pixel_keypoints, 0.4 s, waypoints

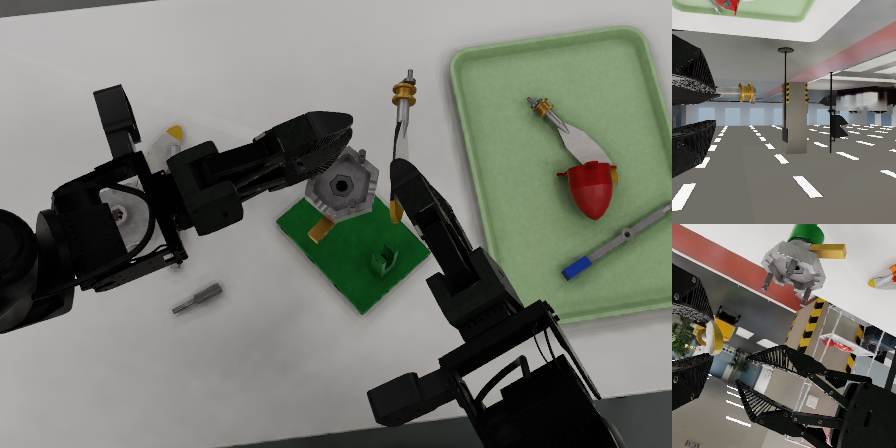R 68 -50 843, -38 -79 48, -42 -32 -85, 30. L 9 -87 840, 91 -40 14, 1 -31 -95, 26. Camera 1082, 0 -29 -96

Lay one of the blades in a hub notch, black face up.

R624573488570427480557405491 L392437500509346497509379502
